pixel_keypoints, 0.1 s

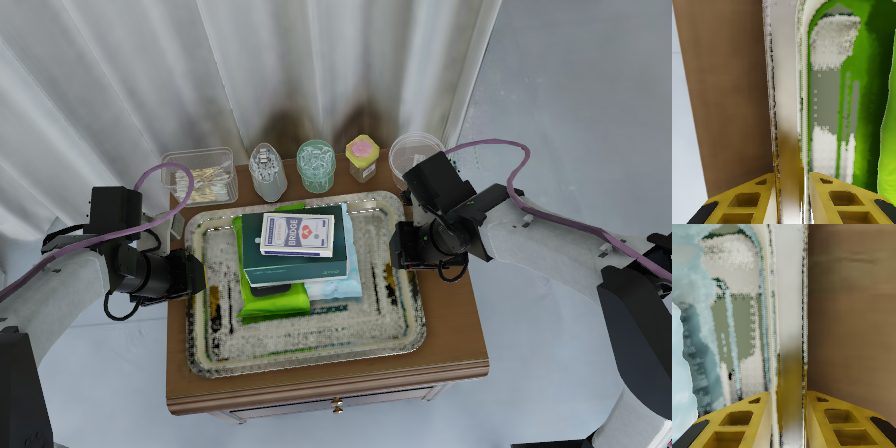R 110 51 877, -31 26 91, 95 1 32, 18. L -222 90 865, 34 20 92, 92 -25 -29, 17. Camera 847, -2 -41 -91

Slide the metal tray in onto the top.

R609520501554547495586548503 L303571500371577497339589503
